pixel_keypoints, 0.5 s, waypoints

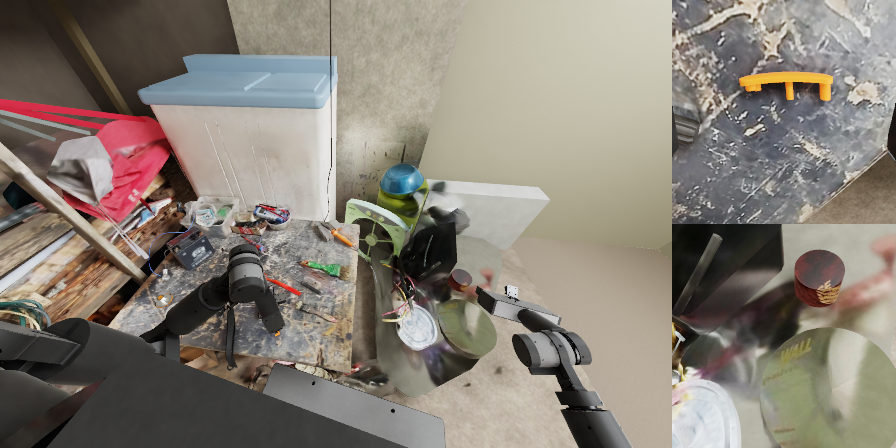R 524 235 724, 19 -3 98, 95 24 -18, 86. L -192 282 664, 0 71 70, 53 59 -60, 71. Base. Head 16 44. Camera 745, 0 -71 -70

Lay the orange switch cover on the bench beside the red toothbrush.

L432628567445668567435636553 B500500501
